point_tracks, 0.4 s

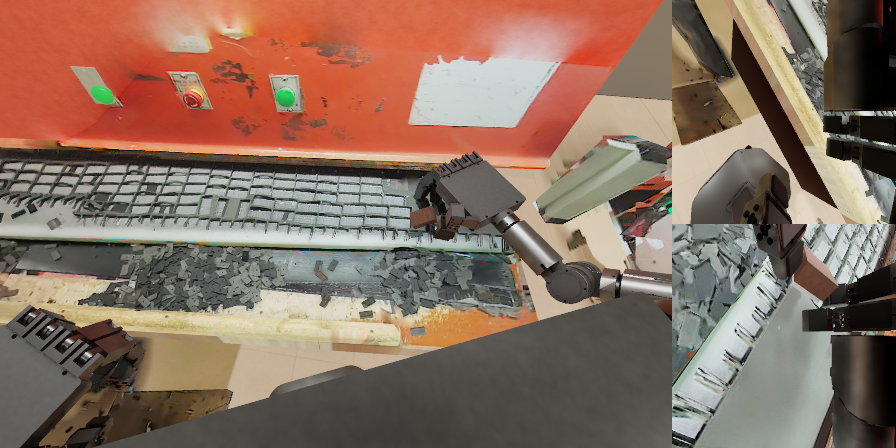R 226 -15 753, -17 51 84, -28 79 -54, 28, tips -107 -49 144, -124 -93 141, -85 -94 138, -52 -80 41, -35 -101 42. L -346 251 473, -10 50 86, -17 -86 48, 72, tips -107 44 149, -136 119 148, -113 139 150, -47 83 41, -29 104 40. Base. Head -14 54. Camera 703, 0 -58 -81
0: (457.3, 186.5, 0.652)
1: (433.4, 209.8, 0.765)
2: (430.9, 225.7, 0.740)
3: (-0.107, -0.049, 0.144)
4: (-0.124, -0.093, 0.141)
5: (-0.085, -0.094, 0.138)
6: (-0.052, -0.080, 0.041)
7: (-0.035, -0.101, 0.042)
10: (47.2, 388.6, 0.370)
11: (107.5, 360.3, 0.495)
12: (96.4, 429.8, 0.451)
13: (-0.107, 0.044, 0.149)
14: (-0.136, 0.119, 0.148)
15: (-0.113, 0.139, 0.150)
16: (-0.047, 0.083, 0.041)
17: (-0.029, 0.104, 0.040)
base: (0.000, 0.000, 0.000)
head: (-0.248, 0.948)

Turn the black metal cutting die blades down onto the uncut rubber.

0: (469.0, 184.9, 0.663)
1: (441.1, 208.8, 0.774)
2: (438.6, 222.4, 0.750)
4: (-0.124, -0.093, 0.142)
10: (47.1, 388.6, 0.370)
11: (107.4, 360.9, 0.495)
12: (96.5, 428.9, 0.451)
16: (-0.047, 0.084, 0.040)
